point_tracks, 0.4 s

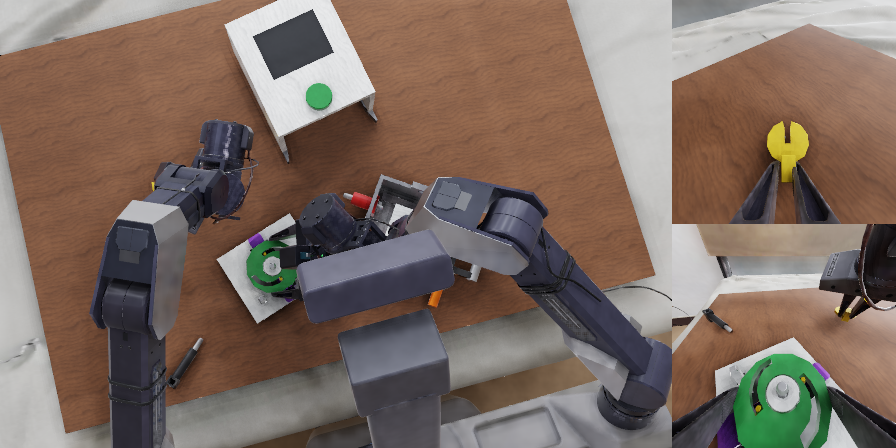R -89 64 1279, -72 14 68, -6 -99 15, 80. L -240 -53 1300, -47 -6 88, 40 -90 15, 12. Camera 1342, 0 -15 -99
0: (334.0, 256.9, 1.197)
1: (279.5, 298.4, 1.272)
2: (276.5, 233.5, 1.286)
10: (207.4, 192.0, 1.194)
11: (186.2, 181.2, 1.303)
12: (177.5, 199.3, 1.298)

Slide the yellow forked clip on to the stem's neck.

0: (334.0, 256.9, 1.197)
1: (278.9, 285.4, 1.274)
2: (277.1, 246.4, 1.283)
10: (203.2, 210.6, 1.172)
11: (189.4, 191.6, 1.282)
12: (180.6, 201.3, 1.280)
